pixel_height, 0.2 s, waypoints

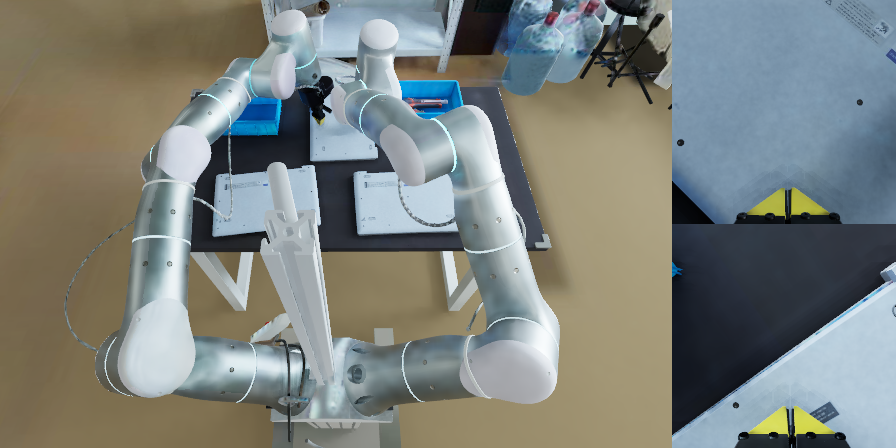R 75 929 956, -5 98 17, -57 11 -82, 0. L -74 932 972, 17 98 5, 69 -9 -71, 0. Camera 970, -2 86 51, 100 2 0

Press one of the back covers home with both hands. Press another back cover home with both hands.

R363123039500500500500 L320121034500500500500
